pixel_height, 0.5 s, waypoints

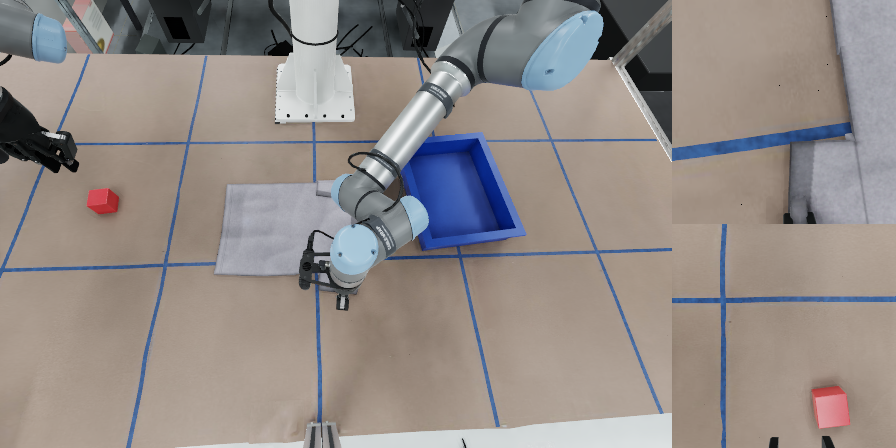R -540 561 375, 0 100 0, -100 0 -5, 34. L 54 783 173, 1 100 0, 9 0 100, 12. Camera 803, 4 91 41, 100 -5 0

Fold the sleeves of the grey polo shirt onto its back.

R064165242500500500501 L342284039500499497488
